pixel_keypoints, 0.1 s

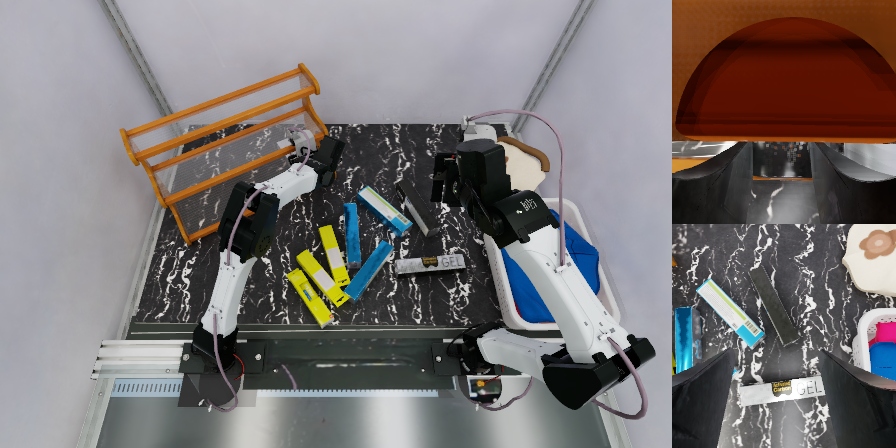R 245 -84 784, 2 -45 89, 100 1 -2, 68. L -99 -152 1132, -42 -31 85, 86 -43 27, 41. Camera 941, -2 -51 -86

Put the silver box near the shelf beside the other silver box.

R631476500595441500633441500 L484437488478419489463429493
